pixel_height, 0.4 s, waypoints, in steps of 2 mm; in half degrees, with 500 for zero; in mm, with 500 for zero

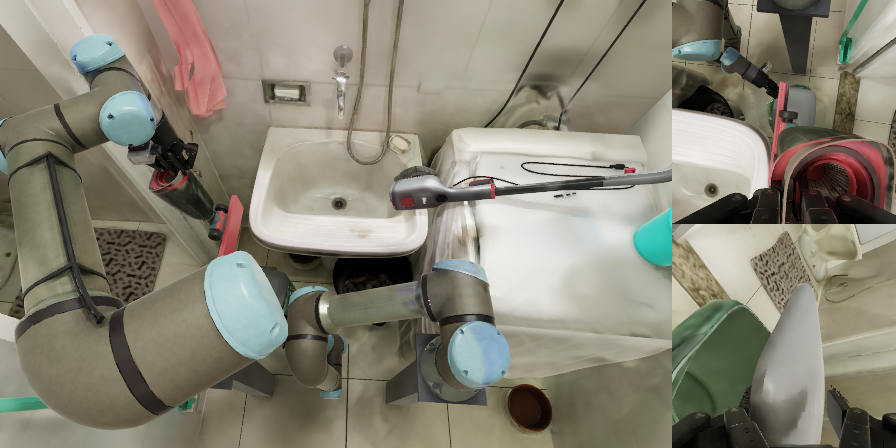R -256 1453 384, -74 49 46, -23 -83 51, 60. L -348 688 506, 10 99 -4, -99 10 -6, 13. Camera 1857, 1 88 48, 100 -1 0

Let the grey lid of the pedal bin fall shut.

R271322174517484480499 L185174586500500500487
